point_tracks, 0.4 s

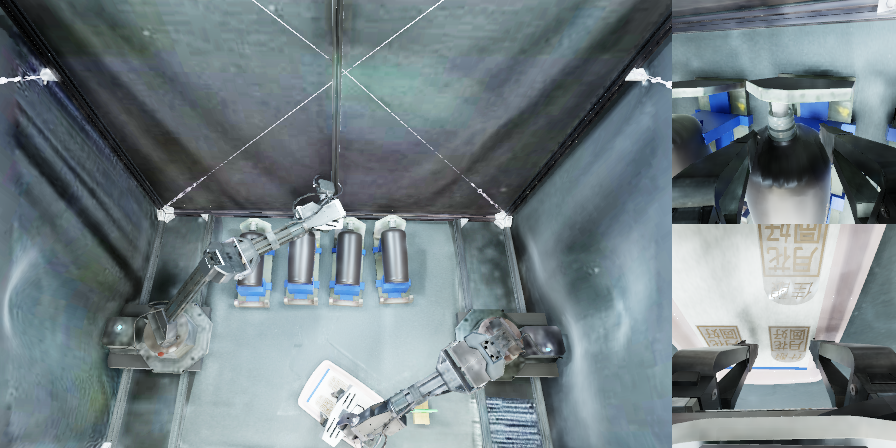R -22 510 1136, -35 18 92, -57 74 -36, 47. L -92 9 1261, -42 20 89, 91 16 39, 47. Camera 1260, 1 -45 -89
0: (343.7, 415.5, 1.026)
1: (334.9, 394.1, 1.149)
2: (321.2, 415.6, 1.124)
10: (321.5, 218.8, 1.154)
11: (316.6, 228.6, 1.274)
12: (296.6, 225.1, 1.248)

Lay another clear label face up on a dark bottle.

0: (343.6, 414.9, 1.029)
1: (335.3, 393.5, 1.152)
2: (321.5, 414.9, 1.128)
10: (313.6, 216.8, 1.142)
11: (316.7, 227.2, 1.263)
12: (295.2, 224.6, 1.248)
